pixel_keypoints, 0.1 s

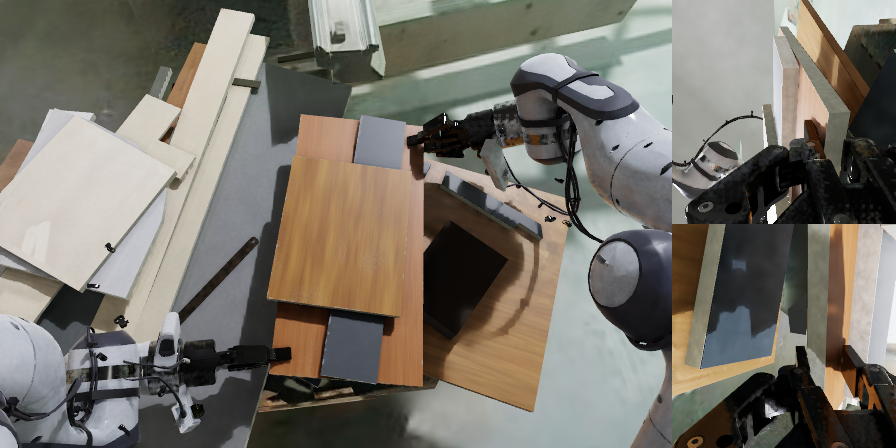R 168 -168 1010, -87 13 47, -48 -38 -79, 30. L -91 228 831, 98 -4 20, -17 39 90, 16. Camera 913, 0 -40 -92

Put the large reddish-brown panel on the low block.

R648371497592391483589384506 L397717489466709486468707504
